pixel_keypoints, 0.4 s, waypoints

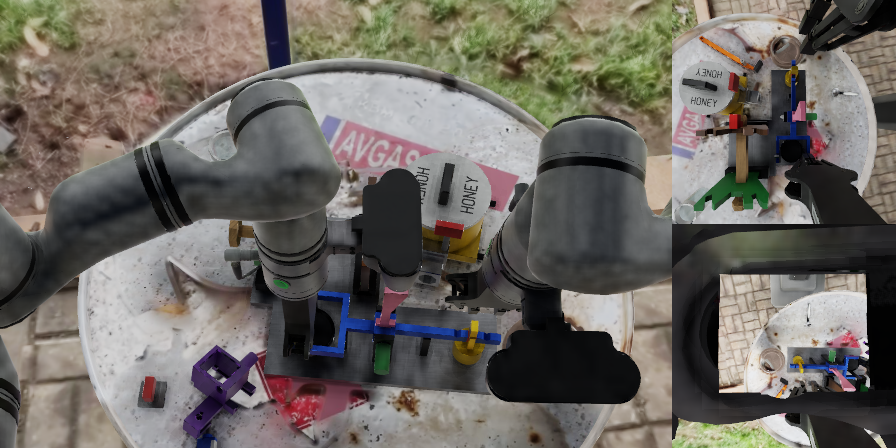R 140 73 758, 1 28 96, -100 -5 2, 17. L -32 113 825, 1 51 86, -10 86 -51, 3. Camera 846, 0 -51 -86

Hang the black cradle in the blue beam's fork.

R675576500673619500628616500 L461590501466694497470644505
